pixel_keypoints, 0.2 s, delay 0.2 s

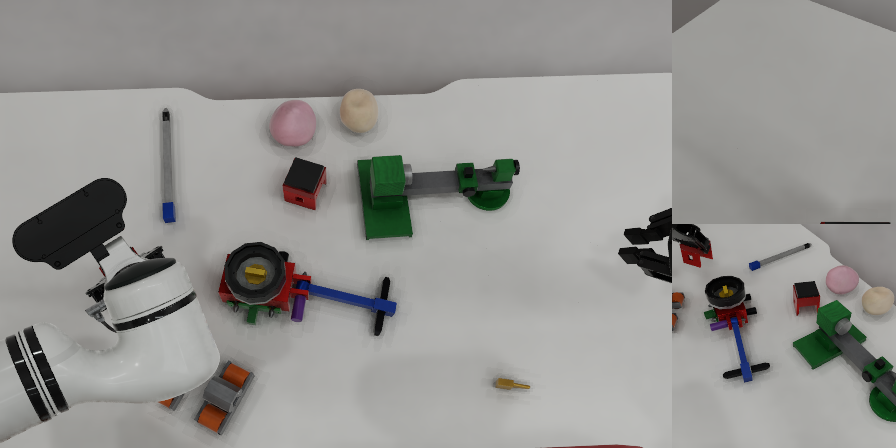R 297 21 666, -61 9 79, 41 -82 41, 17. L -236 56 764, -35 -2 94, 79 -54 29, 44. Camera 796, 0 -45 -90

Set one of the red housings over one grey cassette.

R896518500796552501803512499 L335633469318608460304627475
